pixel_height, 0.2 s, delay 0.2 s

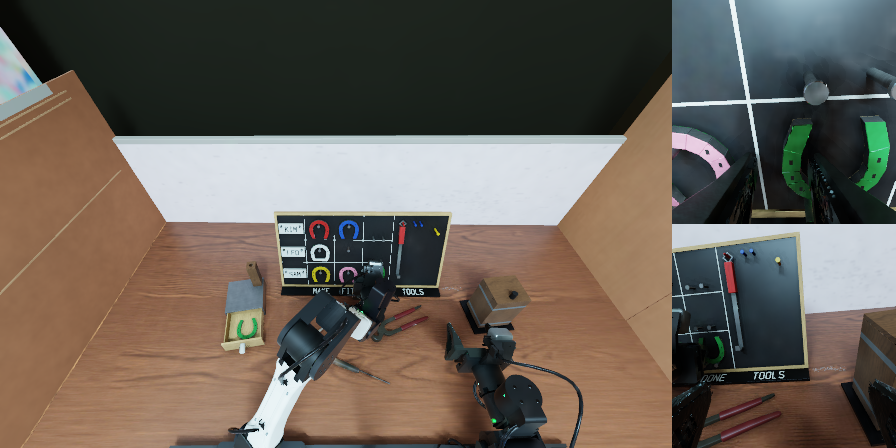R 309 661 282, -3 9 100, 100 10 2, 94. L 89 781 518, -1 34 94, 100 8 -2, 29. Camera 849, -1 72 70, 100 2 0

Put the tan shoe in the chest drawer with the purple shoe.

R469329189 L369274070500503500501
